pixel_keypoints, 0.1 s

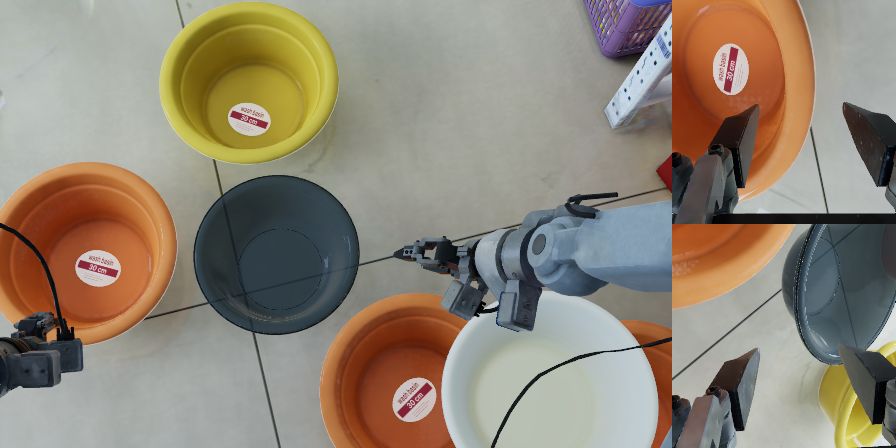R 112 53 1289, -58 4 81, -78 -31 -54, 54. L -401 173 1292, 11 -3 99, 4 100 2, 55. Camera 1440, 0 -31 -95

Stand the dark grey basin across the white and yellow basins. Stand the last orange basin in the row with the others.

R618555519581566518542544517 L191697500230713500228638500
